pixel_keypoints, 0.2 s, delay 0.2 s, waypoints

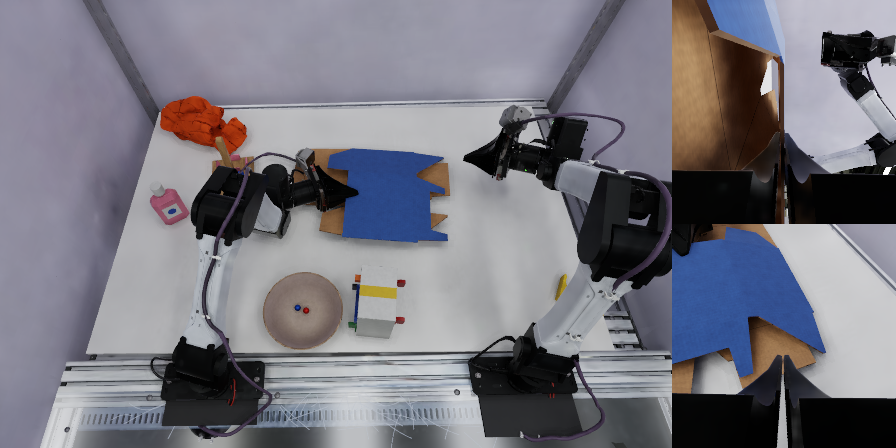R 306 -153 918, -85 -30 43, 46 -81 36, 0. L 39 -78 975, 95 -28 16, -1 -53 -85, 3. Camera 855, -2 -50 -86

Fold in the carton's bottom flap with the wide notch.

R676432540621418537624409537 L468473502515451503515456497
